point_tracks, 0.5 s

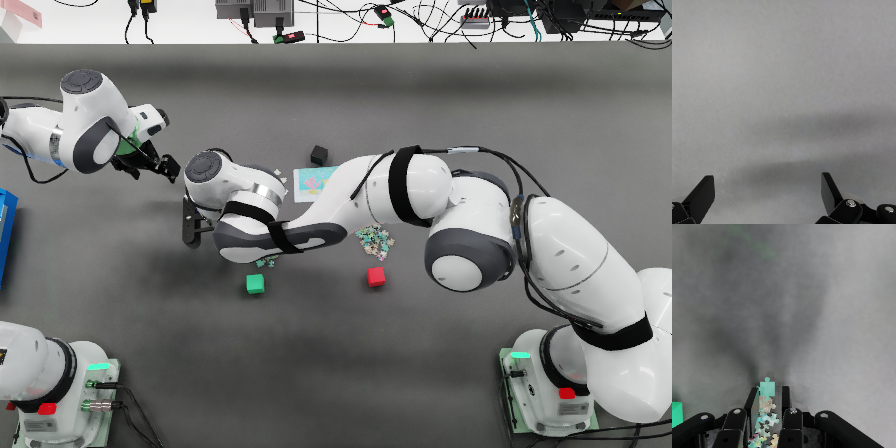R -241 49 1062, -2 43 90, -15 -89 42, 23. L -455 -113 1066, -2 40 92, 99 11 -3, 89. Camera 1024, 2 -40 -92
0: (230.5, 223.0, 0.953)
1: (240.6, 251.5, 1.052)
2: (239.6, 235.8, 1.071)
10: (136.4, 152.9, 0.956)
11: (177.5, 181.4, 1.064)
12: (135.1, 176.8, 1.068)

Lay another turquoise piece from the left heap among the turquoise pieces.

0: (228.5, 223.4, 0.950)
1: (238.1, 253.1, 1.048)
2: (237.4, 237.3, 1.067)
10: (136.3, 152.9, 0.956)
11: (177.3, 181.4, 1.064)
12: (135.0, 176.8, 1.068)
